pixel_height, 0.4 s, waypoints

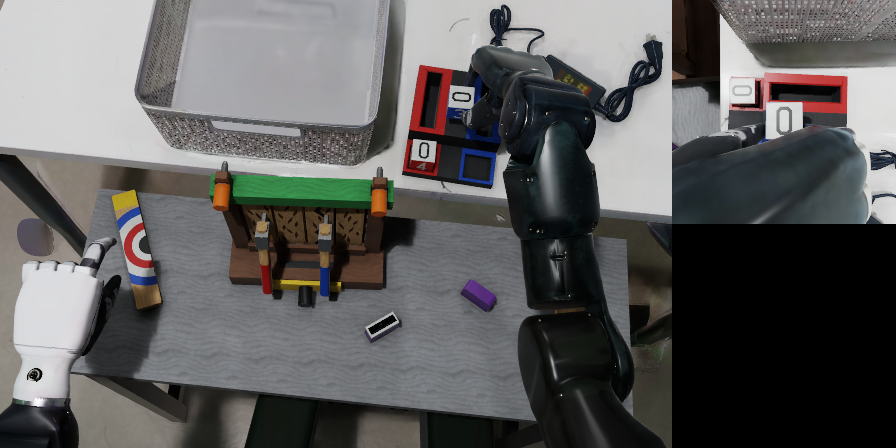R 160 791 461, -45 89 9, 14 -4 99, 29, tips -29 85 167, -31 137 177, -32 98 117, -51 101 113, -69 103 108. L -253 799 261, 18 66 73, 2 -74 67, 40, tips -12 92 169, -14 149 179, 0 104 118, 20 108 119, 38 109 119. Camera 875, 0 93 36, 100 0 0

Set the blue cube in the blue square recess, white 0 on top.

R466114062497500504471i500500500 L113262077500500500506i500500500
